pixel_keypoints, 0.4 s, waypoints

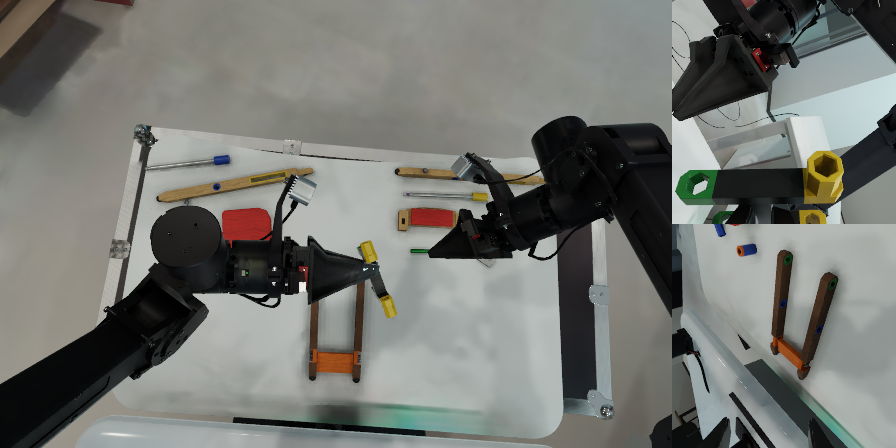R 143 38 589, -71 38 59, 66 7 75, 38. L 32 50 490, 99 2 11, 10 11 -99, 8. Camera 759, 0 -22 -98

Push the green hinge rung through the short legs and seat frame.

R699500596620553629628524597 L418566500531571508528565492
